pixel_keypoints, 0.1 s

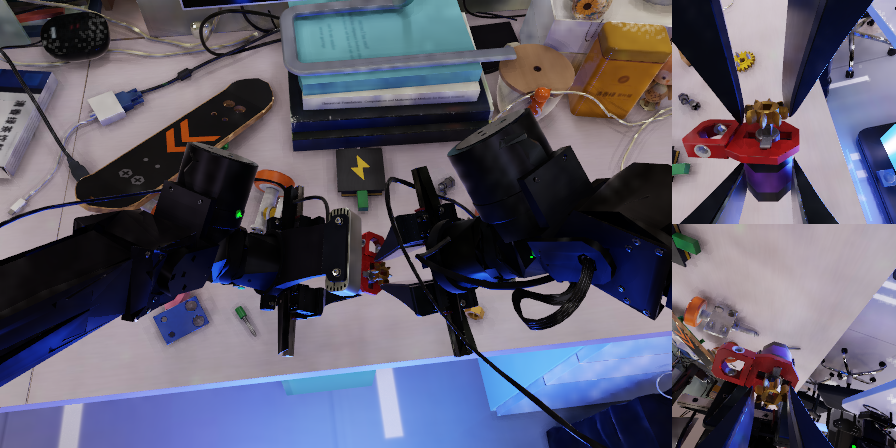R 50 48 516, -57 23 79, 21 97 -13, 22. L 14 59 554, 81 22 55, -4 95 -32, 29. Camera 605, 0 -49 -87

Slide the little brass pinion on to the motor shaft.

R641537503545557501548586505 L413552500512596508514568492
